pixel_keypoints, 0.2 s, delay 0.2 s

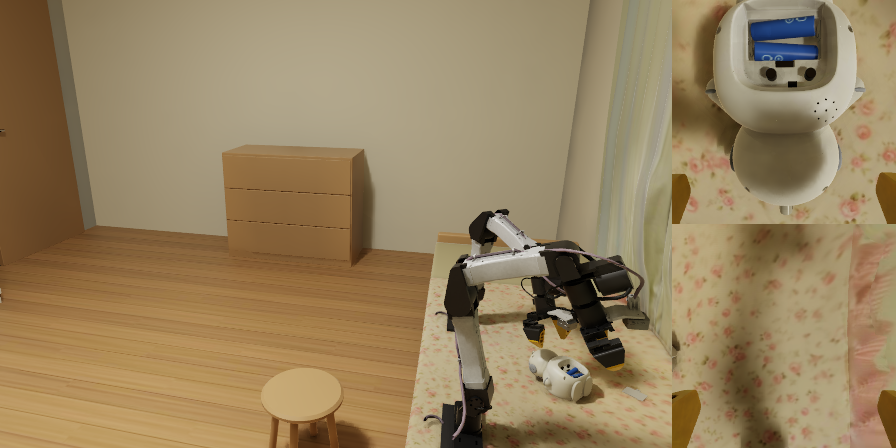R 600 283 1064, 47 87 15, -24 29 -92, 94. L 647 346 1451, 18 98 -1, -88 16 -44, 94. Camera 900, 0 -95 -30

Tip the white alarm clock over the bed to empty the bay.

R749623500 L708635502701701504727685504
